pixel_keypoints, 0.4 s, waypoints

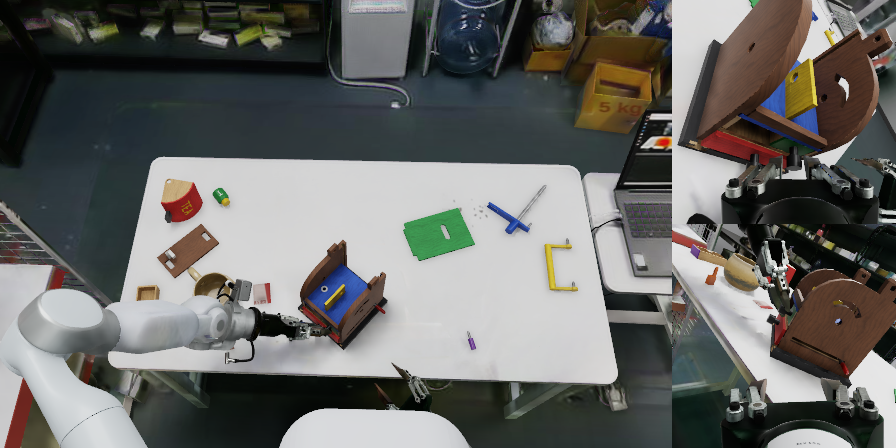R 112 342 1273, -55 -54 64, 60 -79 -15, 61. L -26 245 1299, 84 18 51, 51 9 -86, 24. Camera 1338, -2 -46 -89

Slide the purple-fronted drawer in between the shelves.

R584786500538748500561704500 L423650480475660483468654479
